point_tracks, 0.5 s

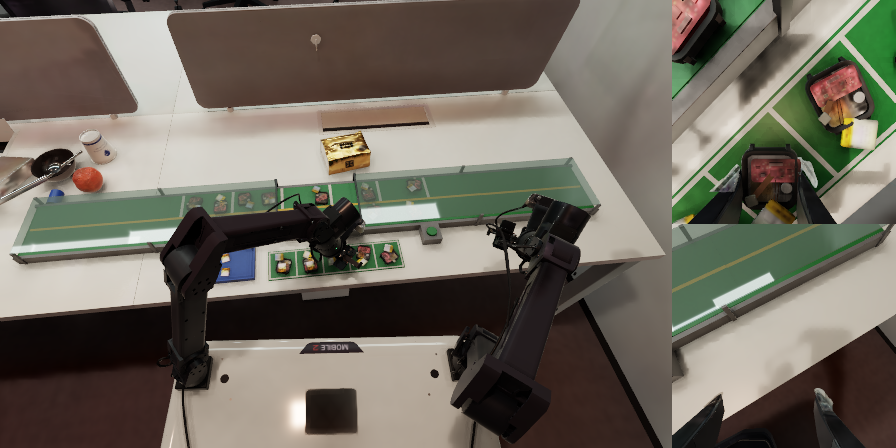R 417 38 809, 26 -7 96, 91 35 -22, 57. L 2 81 946, 19 33 93, 77 53 -34, 37. Camera 866, 1 -54 -84
0: (537.3, 248.5, 0.694)
1: (505.1, 234.9, 0.818)
2: (540.3, 247.3, 0.801)
10: (327.1, 242.2, 0.834)
11: (345.3, 261.4, 0.936)
12: (328.2, 249.0, 0.955)

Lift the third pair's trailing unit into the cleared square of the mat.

0: (537.4, 248.5, 0.694)
1: (504.9, 234.9, 0.818)
2: (540.5, 247.4, 0.801)
10: (327.3, 243.3, 0.841)
11: (343.0, 260.3, 0.945)
12: (330.2, 251.1, 0.960)
